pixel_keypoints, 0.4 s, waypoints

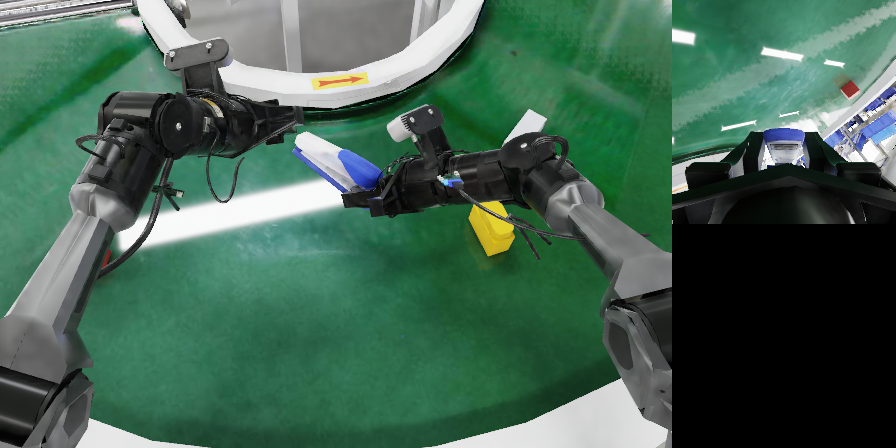R 35 -39 851, -80 9 59, -54 34 -77, 35. L -89 -111 807, 36 -8 93, -92 11 37, 52. Camera 829, 0 -47 -88

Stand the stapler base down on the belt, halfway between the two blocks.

R599443515521470495516483529 L362392521400411515446426511
